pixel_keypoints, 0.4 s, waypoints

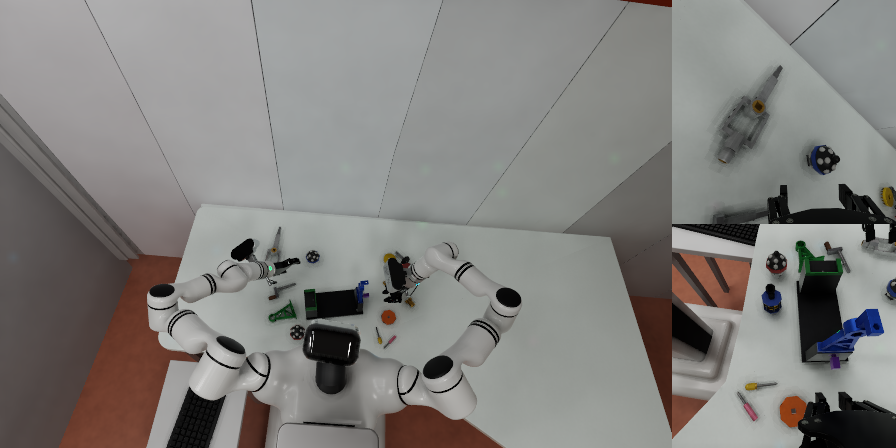R 172 242 1357, -38 50 78, -11 -86 50, 20. L -165 152 1443, 41 2 91, 78 -53 -34, 61. Camera 1423, 3 -51 -86

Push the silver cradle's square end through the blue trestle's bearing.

R569586500552613502550600498 L428560512452554520428559514
